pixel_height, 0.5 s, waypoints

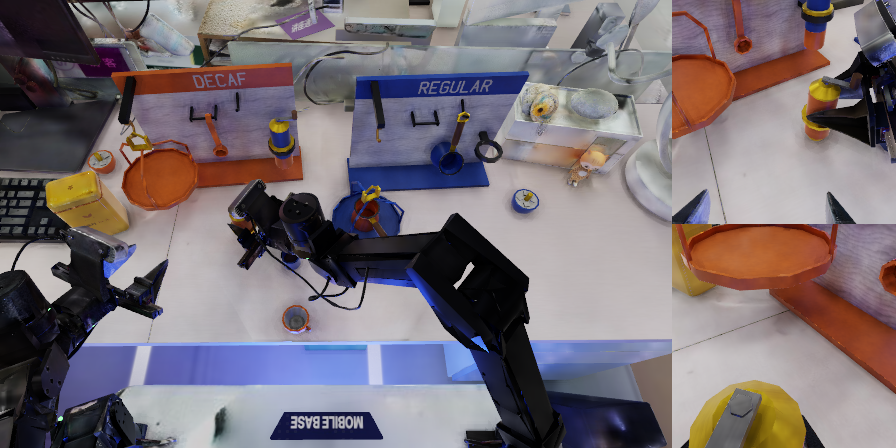R -165 652 368, -82 33 46, 49 0 87, 37. L -275 556 243, 36 42 84, 92 -1 -39, 57. Camera 716, 2 88 48, 100 -2 0

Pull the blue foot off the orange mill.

R240219064501500500519 L145258161500500500501
